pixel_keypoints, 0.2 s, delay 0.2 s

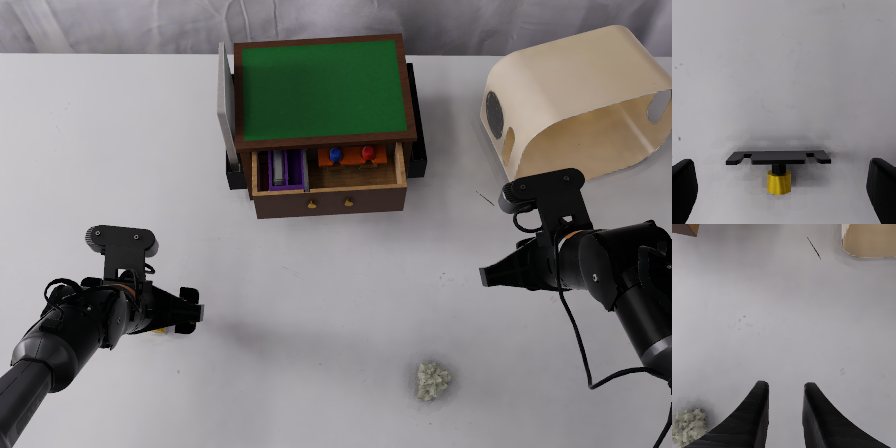R 225 39 843, -10 4 99, 97 -21 10, 19. L -237 100 953, 4 4 100, 99 10 -5, 93. Camera 972, 0 -45 -89

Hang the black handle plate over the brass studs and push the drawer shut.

R740553500678559500714546501 L285639513360640510273626511
